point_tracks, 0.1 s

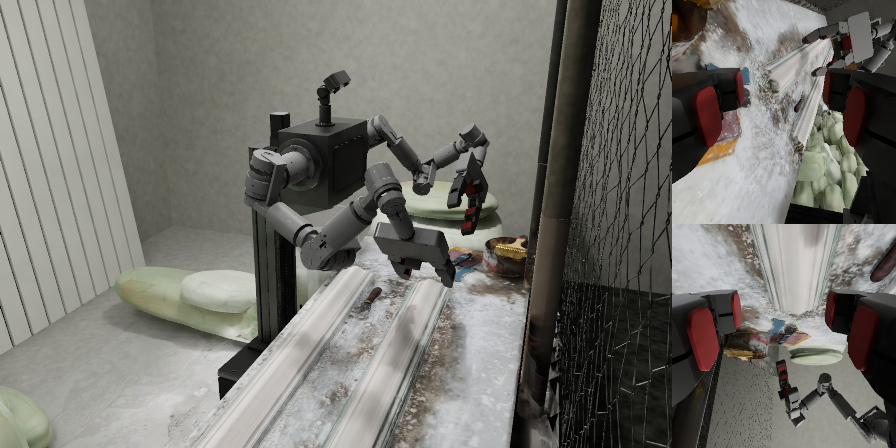R 266 151 1721, 31 45 84, -90 -14 41, 106. L 435 -20 2056, -33 65 -68, -52 -73 -44, 106. Base. Head 8 52. Camera 853, 0 -94 -34
0: (419.8, 259.7, 1.620)
1: (448.7, 279.9, 1.695)
2: (406.9, 272.1, 1.746)
10: (467.3, 196.8, 2.138)
11: (453.1, 204.7, 2.028)
12: (468.6, 231.3, 2.084)
base: (0.000, 0.000, 0.000)
head: (0.138, 0.906)

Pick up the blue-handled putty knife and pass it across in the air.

0: (419.8, 259.7, 1.620)
1: (448.7, 280.0, 1.695)
2: (406.9, 272.2, 1.746)
10: (466.8, 198.0, 2.140)
11: (451.3, 206.1, 2.033)
12: (468.4, 232.3, 2.085)
base: (0.000, 0.000, -0.001)
head: (0.138, 0.905)
